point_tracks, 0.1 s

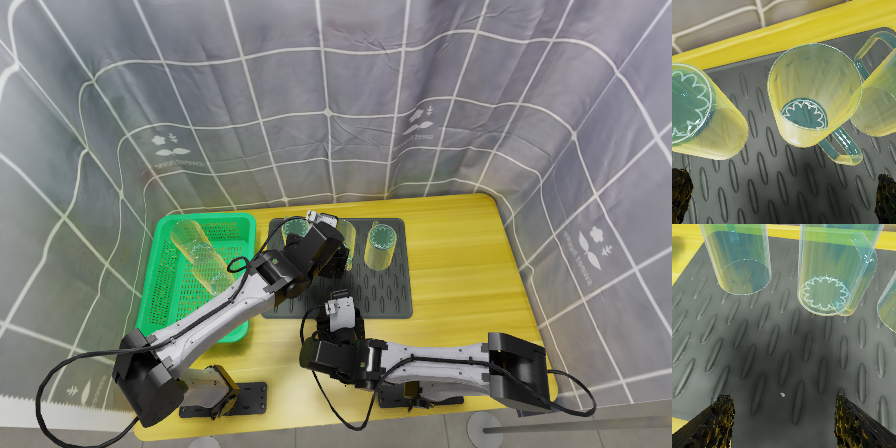R -3 198 901, -18 -47 87, 98 -16 11, 51. L -33 56 880, 18 -19 96, 96 26 -13, 90. Camera 992, 0 -49 -87
0: (344.9, 345.9, 0.797)
1: (319.9, 310.8, 0.897)
2: (349.4, 305.2, 0.905)
10: (308.7, 263.4, 0.764)
11: (344.7, 254.7, 0.873)
12: (299.3, 242.1, 0.887)

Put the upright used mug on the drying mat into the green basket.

0: (344.9, 345.9, 0.797)
1: (320.0, 310.8, 0.897)
2: (349.3, 305.2, 0.905)
10: (320.5, 259.8, 0.775)
11: (355.4, 248.9, 0.882)
12: (310.0, 236.9, 0.896)
